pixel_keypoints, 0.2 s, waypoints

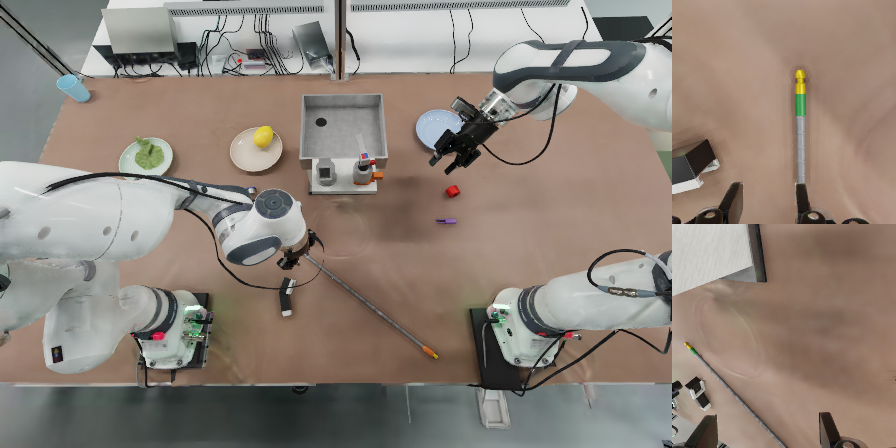R 308 -166 833, -53 64 55, 83 25 51, 66. L -103 101 860, 4 41 91, 63 -71 30, 34. Camera 937, -1 -35 -94

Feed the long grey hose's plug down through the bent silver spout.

R635368543598416550621425542 L472533517481543515471560519
